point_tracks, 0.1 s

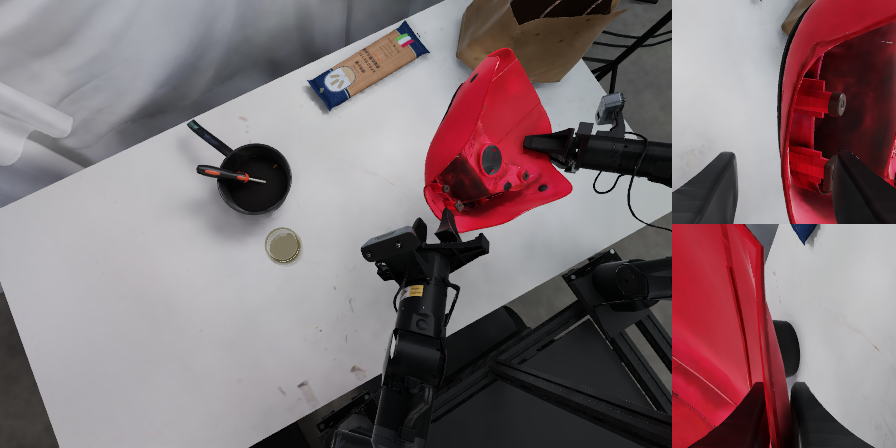R 347 -141 722, -87 -22 43, 38 25 89, 7. L 146 -2 610, 26 -70 66, 73 -30 -61, 39. Camera 896, 0 -19 -98
0: (612.2, 154.1, 0.670)
1: (533.3, 140.5, 0.709)
2: (532.4, 147.1, 0.734)
10: (424.3, 288.0, 0.531)
11: (452.2, 216.8, 0.592)
12: (417.0, 228.8, 0.628)

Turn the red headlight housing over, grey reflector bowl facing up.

0: (612.2, 154.1, 0.670)
1: (533.1, 141.5, 0.713)
2: (532.5, 146.3, 0.731)
10: (424.9, 280.1, 0.539)
11: (452.0, 210.1, 0.599)
12: (417.2, 222.8, 0.636)
